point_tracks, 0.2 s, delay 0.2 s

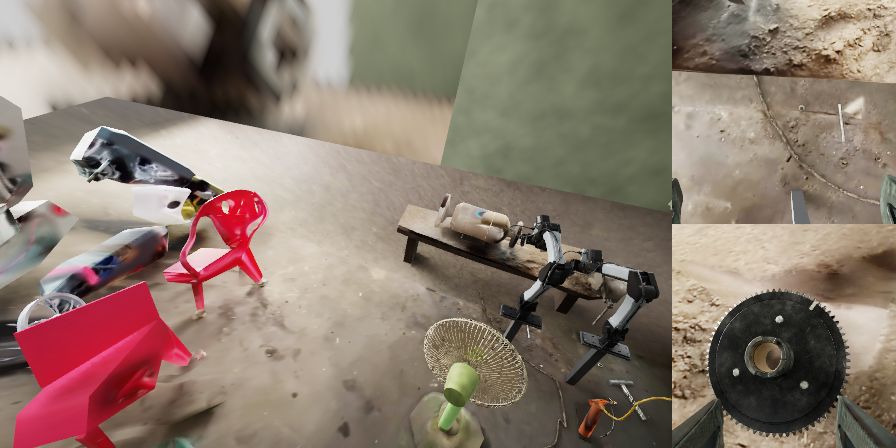R 1466 263 1922, 11 11 99, 95 27 -13, 57. L 1134 133 1808, 18 46 87, 91 27 -33, 98. Camera 1517, 0 -78 -62
0: (587.0, 267.0, 1.804)
1: (567.1, 264.8, 1.927)
2: (580.2, 268.3, 1.917)
10: (539.5, 238.2, 1.704)
11: (542.8, 250.0, 1.789)
12: (520.2, 244.0, 1.828)

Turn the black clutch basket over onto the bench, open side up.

0: (586.2, 267.5, 1.806)
1: (566.2, 265.2, 1.930)
2: (579.0, 268.8, 1.921)
